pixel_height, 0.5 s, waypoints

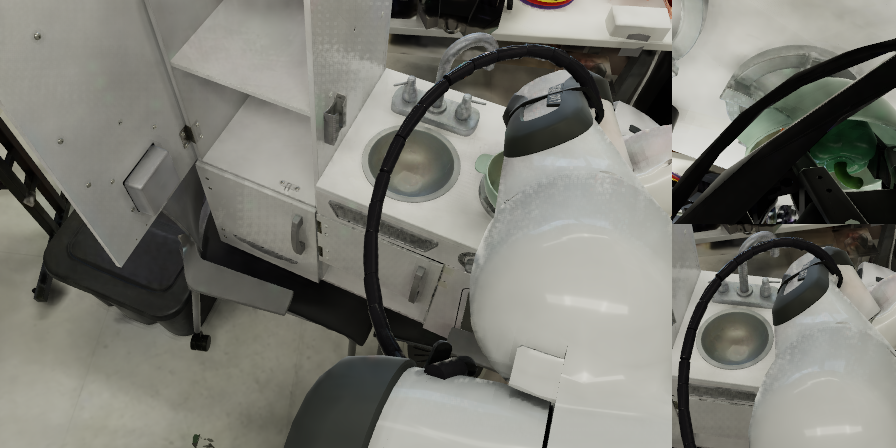R 284 697 480, -17 86 49, -94 0 -33, 42. Camera 1034, 0 86 52, 100 0 0

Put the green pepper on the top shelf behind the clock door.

R536170386499501501460
